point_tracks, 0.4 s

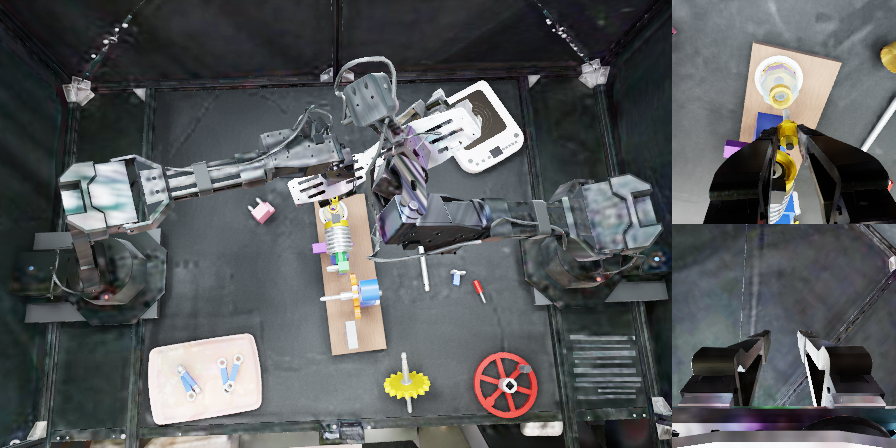R 123 -162 659, 25 -73 63, -72 29 63, 23. L -4 -52 959, 2 25 97, 93 -37 7, 12. Camera 1053, 0 -23 -97
0: (415.5, 160.2, 0.583)
1: (443.4, 93.5, 0.646)
2: (416.0, 108.1, 0.673)
10: (332.3, 175.3, 0.842)
11: (341.9, 194.0, 0.960)
12: (326.4, 200.1, 0.957)

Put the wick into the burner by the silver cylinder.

0: (415.5, 160.2, 0.583)
1: (443.7, 93.4, 0.646)
2: (415.8, 108.3, 0.673)
10: (333.1, 177.2, 0.849)
11: (338.3, 196.4, 0.966)
12: (328.7, 200.1, 0.964)
